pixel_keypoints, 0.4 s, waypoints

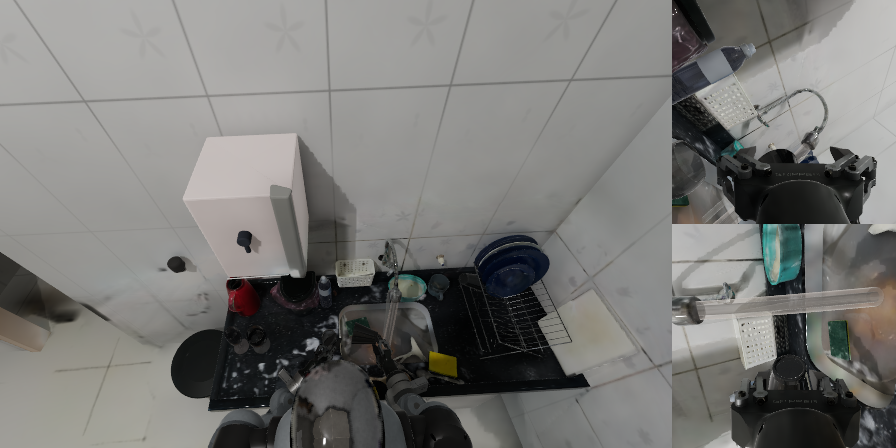R 146 436 1156, -28 -41 87, -4 91 42, 55. L 8 416 1133, 64 -72 27, 21 -17 -96, 101. Camera 1326, -2 -64 -77

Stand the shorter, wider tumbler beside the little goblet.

R540695517526649504522658491 L481706500506670495499661504
